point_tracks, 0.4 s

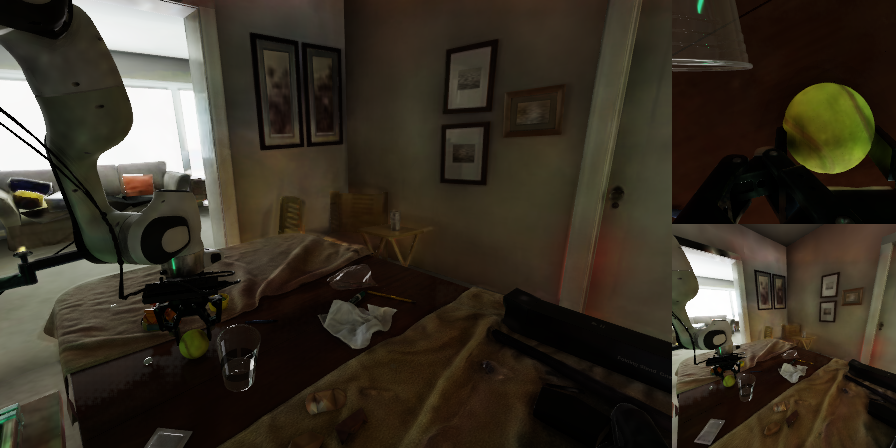R -328 265 756, 2 97 26, -96 9 -27, 62. Camera 487, -2 -97 -26
0: (187.6, 291.3, 0.724)
1: (213.3, 335.4, 0.767)
2: (175.2, 341.9, 0.745)

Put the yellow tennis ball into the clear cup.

0: (193.2, 278.6, 0.738)
1: (209.0, 326.8, 0.762)
2: (189.4, 330.0, 0.751)
